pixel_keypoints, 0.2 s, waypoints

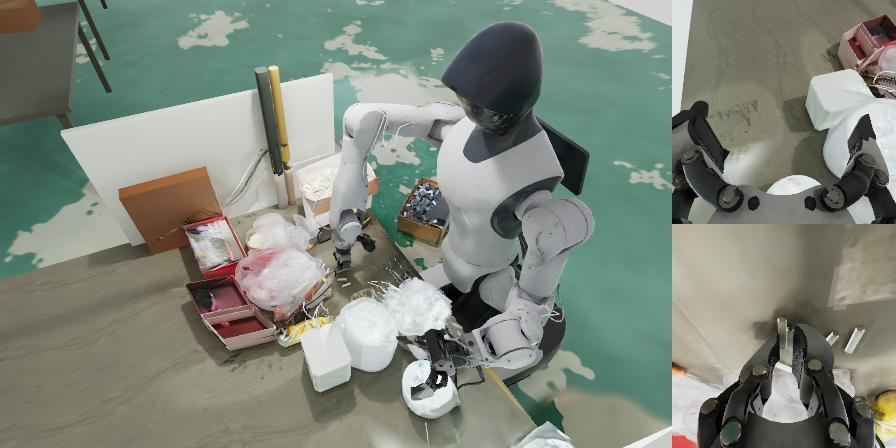R 18 162 1433, -5 69 72, 37 69 -63, 12. L 151 329 900, -94 30 15, -12 -73 67, 121. Camera 1186, -2 -67 -74

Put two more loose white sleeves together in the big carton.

R507529493504558491507564496
